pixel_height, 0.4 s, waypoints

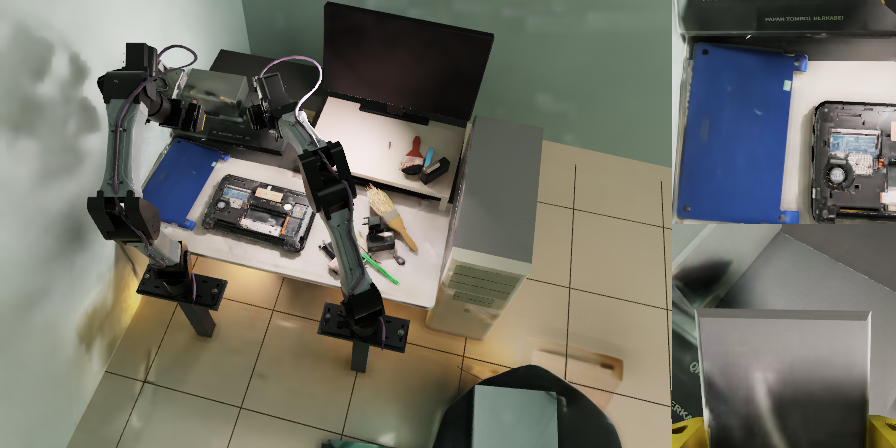R -187 1158 1030, -30 68 66, 92 3 39, 54. L -366 978 854, 11 88 46, 98 -1 -22, 94. Camera 1284, 0 86 51, 100 0 0

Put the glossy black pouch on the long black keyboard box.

R259109091503496497459 L175119306
